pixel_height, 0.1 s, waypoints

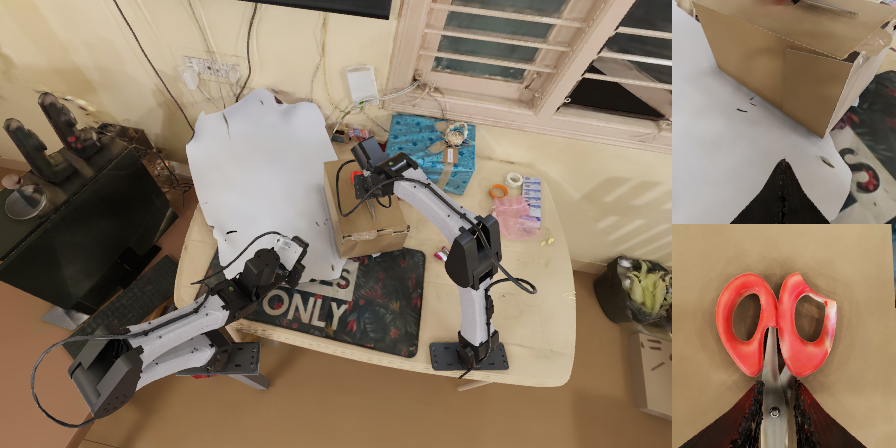R 109 823 587, -7 89 46, 99 -1 17, 22. L -68 846 392, 55 46 70, 78 1 -63, 0. Camera 977, 2 87 50, 100 -2 0

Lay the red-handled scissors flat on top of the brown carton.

R366188162502499502494 L304254131500500500500
